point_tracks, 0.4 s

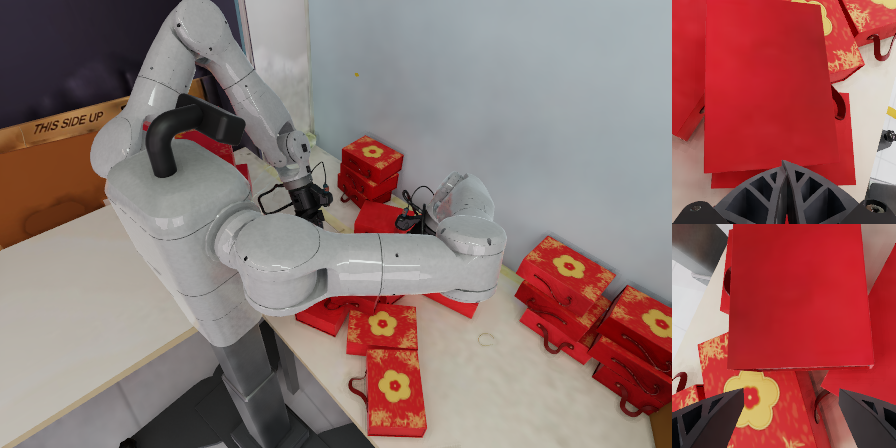R 164 115 993, -50 70 51, 36 -37 86, 56. L -46 44 1030, 30 88 36, -41 46 -79, 4. Camera 980, 0 -71 -70
0: (427.0, 236.6, 0.932)
1: (395.1, 274.6, 0.960)
2: (401.3, 261.0, 1.026)
10: (304.7, 200.3, 0.987)
11: (317.3, 242.4, 1.021)
12: (321.2, 238.0, 1.040)

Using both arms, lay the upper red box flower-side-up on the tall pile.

0: (426.9, 236.6, 0.932)
1: (395.1, 274.6, 0.960)
2: (401.3, 261.0, 1.025)
10: (300.2, 201.1, 0.998)
11: (312.2, 242.0, 1.038)
12: (315.7, 237.6, 1.056)
